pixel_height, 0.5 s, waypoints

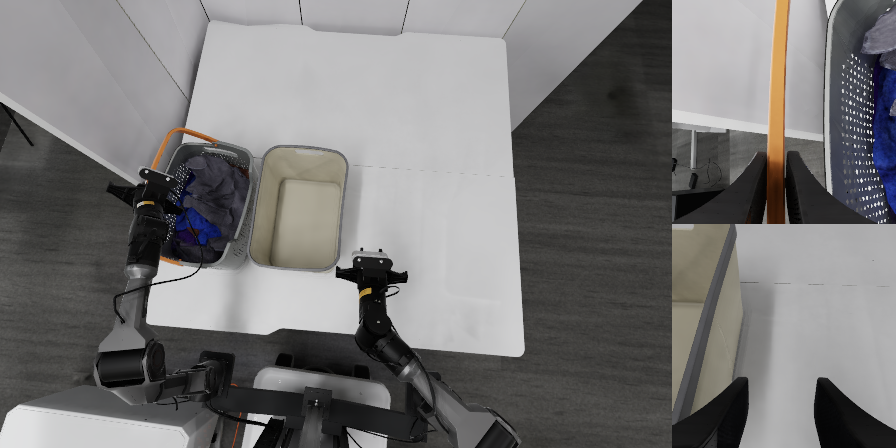R 83 800 131, 7 63 77, 100 -1 -8, 37. L -493 792 303, -45 60 66, 71 69 -14, 10. Camera 1071, 0 97 25, 100 0 0

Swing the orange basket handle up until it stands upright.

R371254270500500500501 L148187279501502502496
